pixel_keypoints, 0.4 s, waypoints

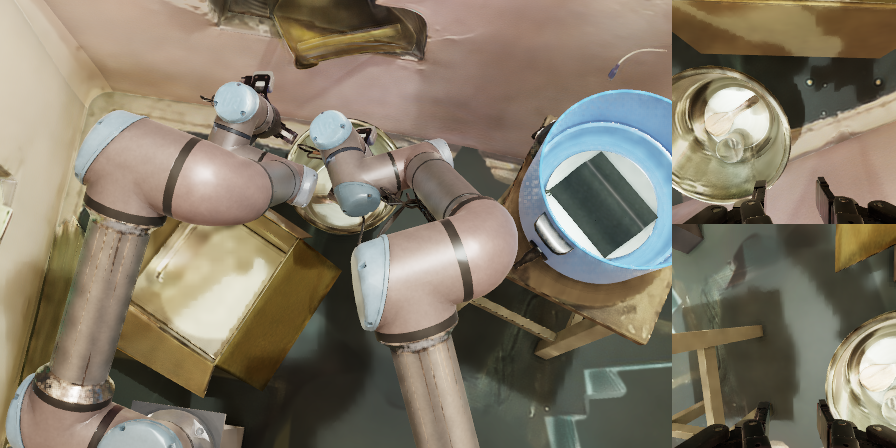R 103 -62 1682, 38 36 85, -76 -41 51, 41. L -127 -208 1714, 19 4 98, -83 -52 18, 42. Camera 1369, 0 -24 -97

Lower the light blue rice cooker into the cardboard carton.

R529395369564447376537425380 L415307372421315381444336381
